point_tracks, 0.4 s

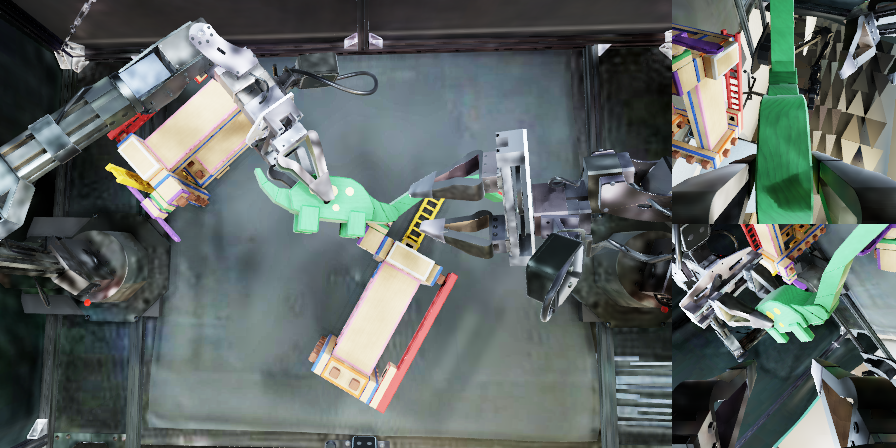R 95 -14 480, -92 8 38, 32 72 62, 46. L -18 -34 542, 63 77 11, 24 -6 -97, 34. Camera 862, -6 -10 -99
0: (550.5, 199.6, 0.434)
1: (419.2, 186.6, 0.459)
2: (431.3, 232.7, 0.501)
10: (255.5, 115.4, 0.529)
11: (325.7, 192.5, 0.516)
12: (316.1, 198.1, 0.568)

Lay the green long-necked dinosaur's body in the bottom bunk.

0: (550.1, 227.2, 0.475)
1: (433.6, 200.3, 0.476)
2: (432.6, 233.5, 0.531)
10: (253.8, 109.2, 0.567)
11: (310.5, 182.2, 0.543)
12: (312.2, 185.5, 0.563)
